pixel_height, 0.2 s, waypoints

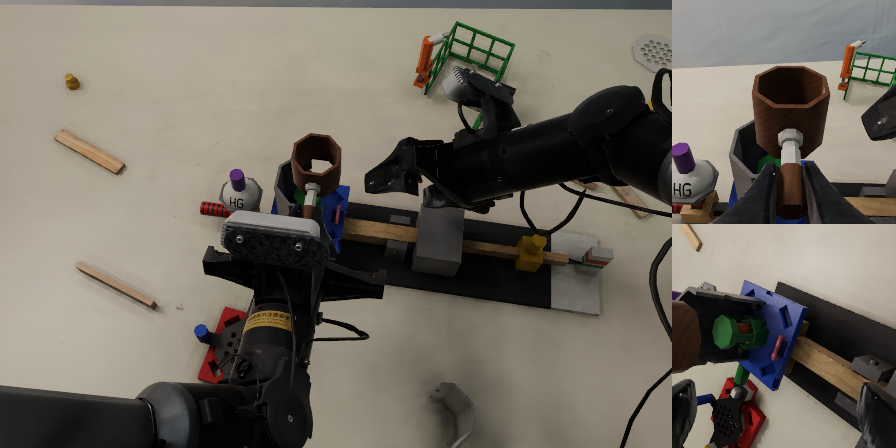R 81 563 323, -69 71 17, 73 66 18, 90. L -22 537 272, 14 32 94, 99 -1 -14, 15. Camera 705, 1 90 44, 100 -1 0

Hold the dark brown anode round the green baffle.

R406188142500500500500 L307229145498500501485
